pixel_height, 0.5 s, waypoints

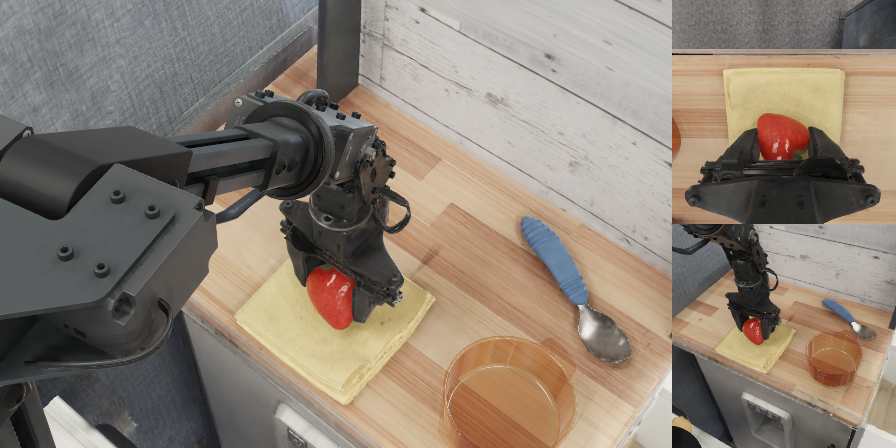R 2 565 330, 1 100 0, -77 1 64, 40. Camera 599, 0 83 56, 100 0 0

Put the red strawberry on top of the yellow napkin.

R338287032499500500460
